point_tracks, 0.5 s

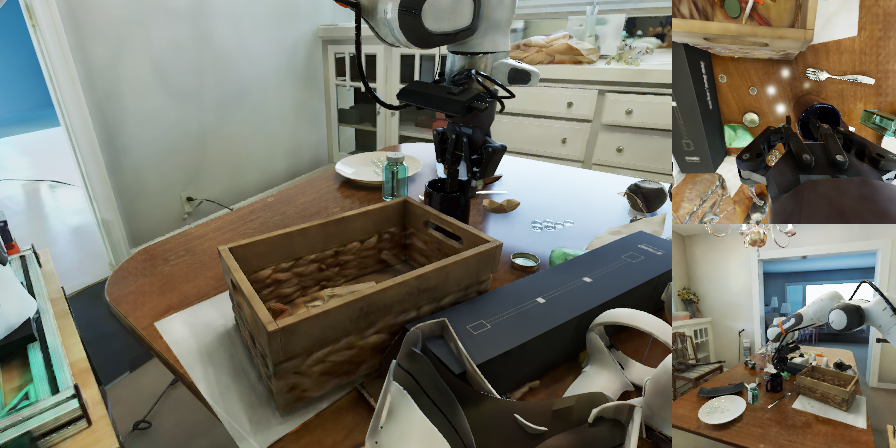R 212 -61 714, 2 89 45, -50 -38 78, 35. Camera 388, -6 -89 -45
0: (469.7, 116.9, 0.661)
1: (473.5, 193.5, 0.693)
2: (449.6, 183.3, 0.736)

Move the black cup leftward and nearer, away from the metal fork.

0: (470.3, 129.3, 0.670)
1: (475.8, 204.1, 0.702)
2: (451.9, 193.5, 0.746)
